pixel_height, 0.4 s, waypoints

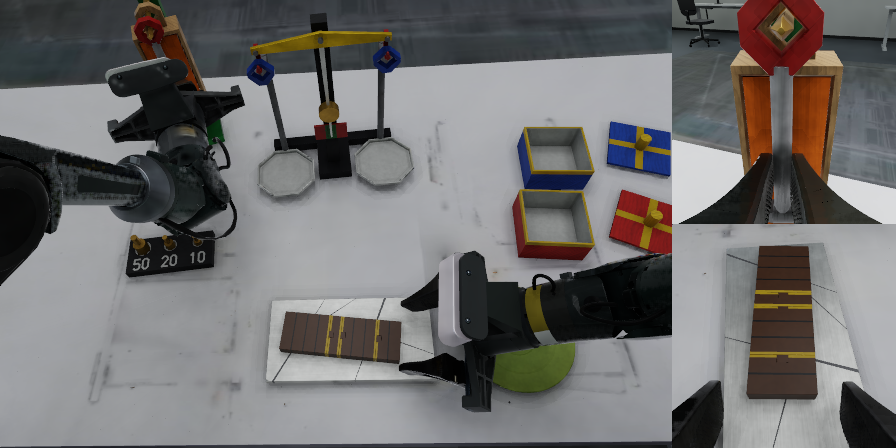R 55 520 171, -76 64 9, 12 0 99, 66. L -245 421 487, -31 13 94, 95 0 31, 10. Camera 569, -6 85 52, 100 7 0

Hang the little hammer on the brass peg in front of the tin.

R418335049499500500501 L174082145500501500490
